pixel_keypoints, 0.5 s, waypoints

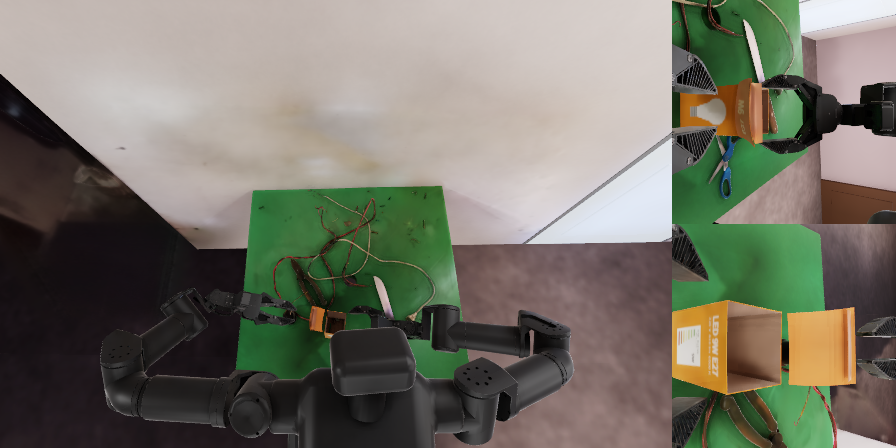R 38 343 1222, -81 14 57, 11 -91 39, 94. L -142 290 1160, 91 27 32, -14 91 -39, 30. Camera 1361, -1 -39 -92

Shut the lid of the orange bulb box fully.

R528653529496675529500628525 L419624500455645502457625499
